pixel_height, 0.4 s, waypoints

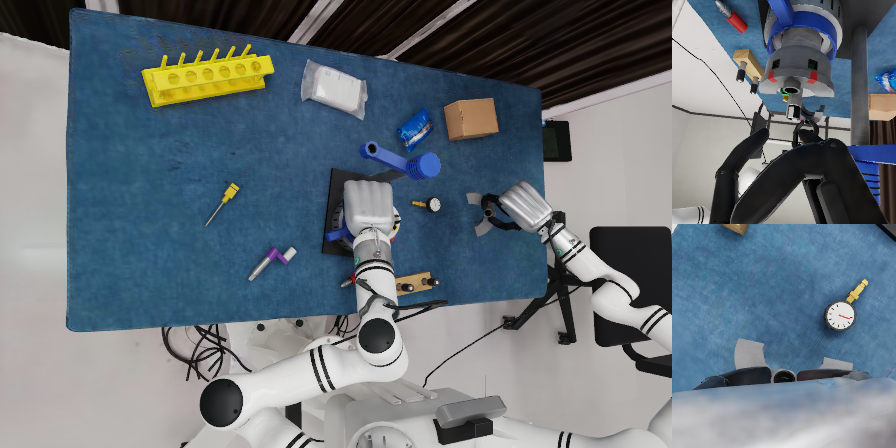R 782 852 96, -22 96 -18, -56 3 83, 20, tips -10 99 115, -28 116 144, -26 72 85, -38 80 64, -56 81 57. L 428 757 67, 76 63 -16, 10 13 99, 28, tips 24 95 112, 48 124 136, 41 79 83, 54 82 67, 68 86 54. Camera 967, 42 91 6, 91 -42 0

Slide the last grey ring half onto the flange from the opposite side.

R455215135482514542480i500499500 L353229163507457482507t500500499i500499500
